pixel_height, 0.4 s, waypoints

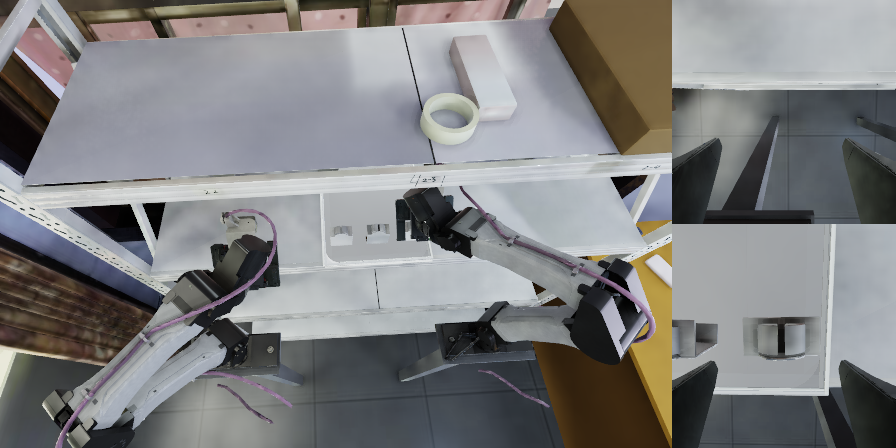R 194 776 400, -5 75 65, 100 0 7, 86. L -208 746 276, -3 73 68, 100 0 5, 86. Camera 884, -2 88 47, 100 2 0

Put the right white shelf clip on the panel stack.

R423243123506502499501 L255269139500500500501
